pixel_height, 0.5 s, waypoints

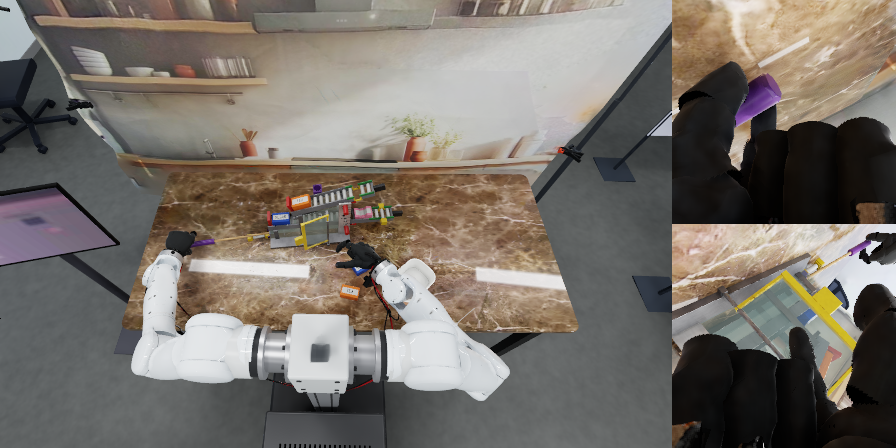R 18 1123 552, -99 15 -3, 0 -20 -98, 45, tips -4 -112 212, 8 -174 198, -24 -127 100, -12 -128 91, 9 -120 81. L -557 1228 662, 6 95 32, -20 -30 93, 18, tips -18 129 201, -11 150 191, -28 125 101, -16 123 93, 2 118 87. Camera 1264, 0 85 53, 100 0 0

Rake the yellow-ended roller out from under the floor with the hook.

R340259141500500500503t501500500i500500500 L179254034500490501482t499500500i500500500l500500500
